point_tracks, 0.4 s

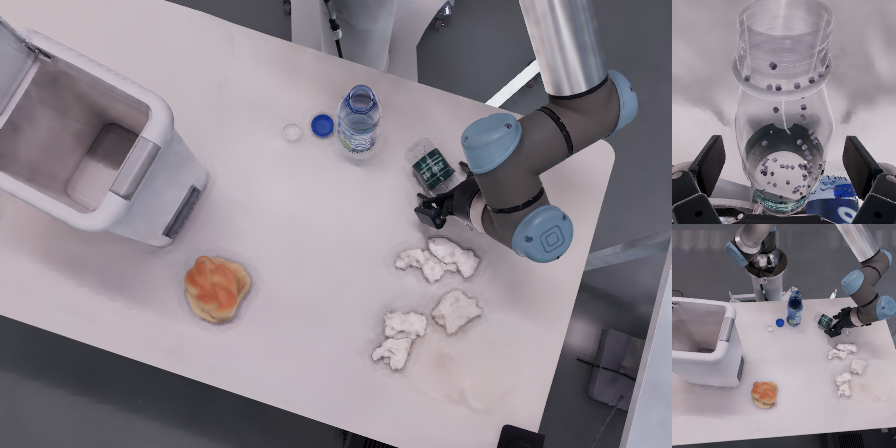R 178 -70 1118, -30 -28 91, -81 58 -9, 86. Camera 1116, 0 -15 -99
0: (476.1, 199.9, 1.008)
1: (466.0, 164.2, 1.122)
2: (416.1, 200.6, 1.113)

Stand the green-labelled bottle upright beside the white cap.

0: (476.3, 199.6, 1.010)
1: (455.6, 171.4, 1.122)
2: (426.1, 193.1, 1.116)
